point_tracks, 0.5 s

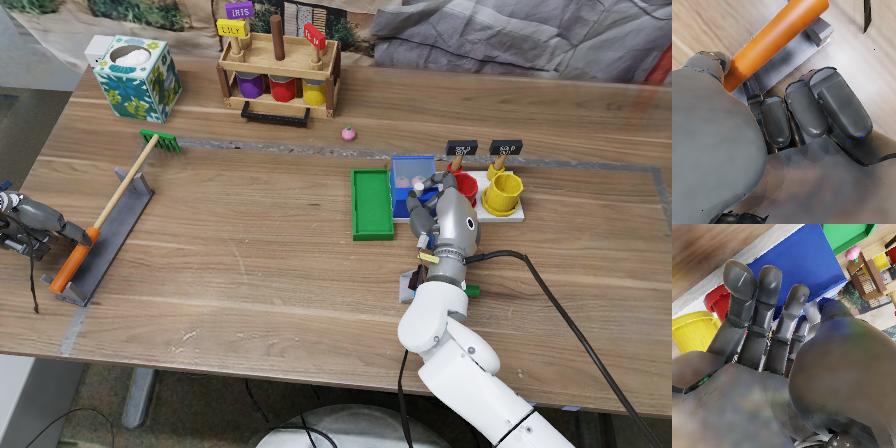R 143 -61 869, -50 -68 53, 86 -47 21, 15, tips -75 150 231, -75 176 229, -92 134 186, -105 129 162, -107 128 139. L -422 34 848, 68 64 36, -63 25 73, 17, tips -68 148 217, -69 178 218, -36 153 135, -15 153 131, 1 157 123. Camera 786, 0 -54 -84
0: (462.9, 237.1, 0.806)
1: (410.2, 193.3, 0.865)
2: (426.9, 184.0, 0.872)
3: (-0.075, 0.150, 0.231)
4: (-0.075, 0.176, 0.229)
5: (-0.092, 0.134, 0.186)
6: (-0.105, 0.129, 0.162)
7: (-0.107, 0.128, 0.139)
10: (20.8, 197.4, 0.804)
11: (82.6, 246.6, 0.861)
12: (88.4, 241.7, 0.834)
13: (-0.068, 0.148, 0.217)
14: (-0.069, 0.178, 0.218)
15: (-0.036, 0.153, 0.135)
16: (-0.015, 0.153, 0.131)
17: (0.001, 0.157, 0.123)

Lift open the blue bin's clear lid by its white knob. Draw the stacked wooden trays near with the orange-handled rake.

0: (467.4, 217.4, 0.777)
1: (414.8, 181.0, 0.853)
2: (424.3, 176.5, 0.859)
10: (10.1, 184.3, 0.776)
11: (75.8, 234.9, 0.826)
12: (78.9, 232.0, 0.812)
